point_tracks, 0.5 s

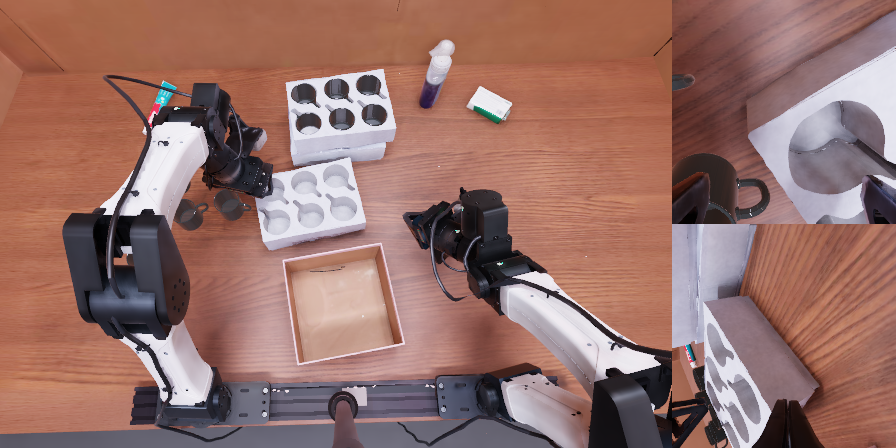R 142 -11 750, -52 -33 79, 42 71 57, 0. L -169 -75 786, 23 26 94, 94 20 -29, 73. Camera 795, 0 -33 -94
0: (458.0, 241.5, 0.655)
1: (408.6, 214.6, 0.744)
2: (411.8, 222.0, 0.756)
10: (221.5, 162.5, 0.674)
11: (272.4, 191.0, 0.773)
12: (231.8, 182.8, 0.800)

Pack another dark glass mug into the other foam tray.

0: (457.8, 242.0, 0.656)
1: (408.4, 215.1, 0.745)
2: (411.6, 222.5, 0.756)
10: (153.4, 142.8, 0.650)
11: (204.3, 157.0, 0.771)
12: (160.6, 178.9, 0.763)
